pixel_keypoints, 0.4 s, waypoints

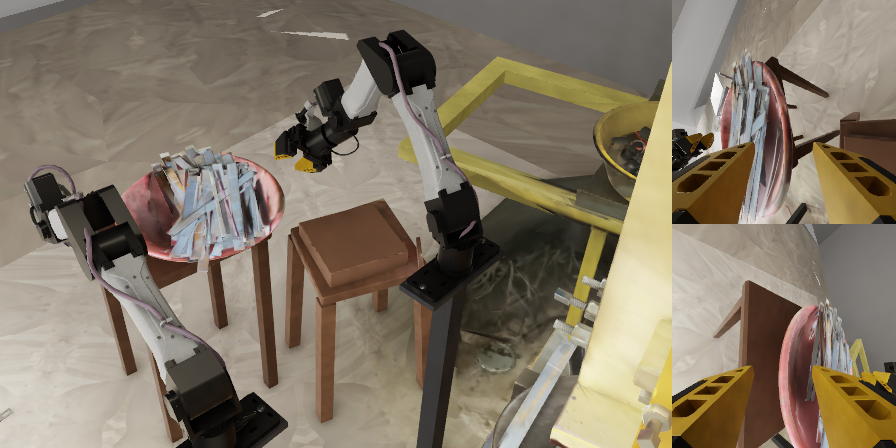R -498 -8 1582, 9 -9 99, 60 -79 -13, 58. L -108 -146 1737, -72 36 59, 69 32 64, 57. Camera 1651, 0 -77 -63

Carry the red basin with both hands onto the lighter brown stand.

R242521519261525518277485514 L489395517458435509439413511
